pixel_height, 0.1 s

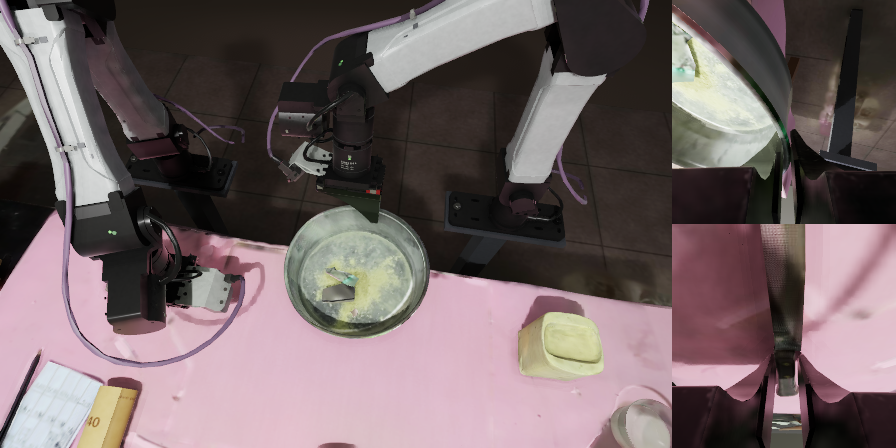R -308 625 225, -13 99 2, -15 0 -99, 17. L 58 563 336, 0 96 -29, 21 29 93, 6. Camera 637, 0 87 49, 100 0 0

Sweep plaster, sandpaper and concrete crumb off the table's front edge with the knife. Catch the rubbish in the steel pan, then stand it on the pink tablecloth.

R151291012500500500483 L373232082500501506494
